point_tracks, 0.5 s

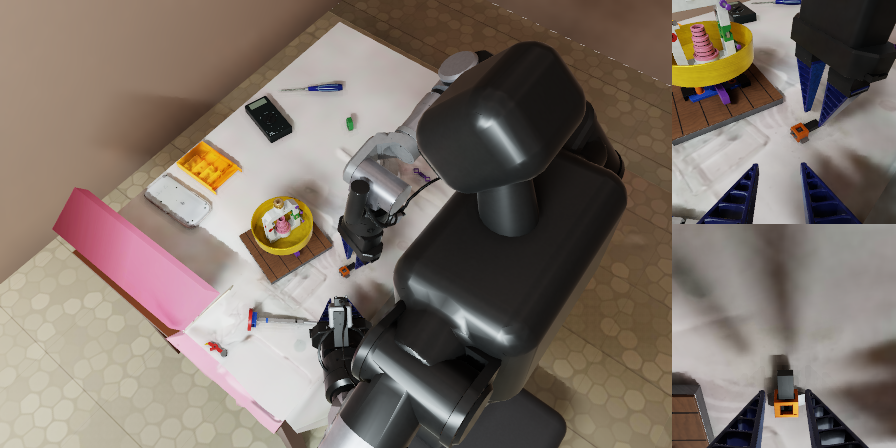R 41 85 1248, -7 54 84, 58 71 -41, 30. L 5 162 1128, -9 -64 76, 100 -9 4, 32. Camera 1153, -1 -50 -86
0: (359.0, 233.6, 1.147)
1: (347.3, 253.0, 1.258)
2: (360.2, 268.9, 1.238)
10: (344.2, 348.7, 1.037)
11: (350.8, 300.6, 1.129)
12: (326.1, 302.9, 1.127)

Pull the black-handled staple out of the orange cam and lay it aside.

0: (359.0, 236.9, 1.160)
1: (347.7, 256.8, 1.270)
2: (359.5, 271.3, 1.251)
10: (344.3, 348.7, 1.037)
11: (351.1, 300.5, 1.129)
12: (326.0, 302.9, 1.127)
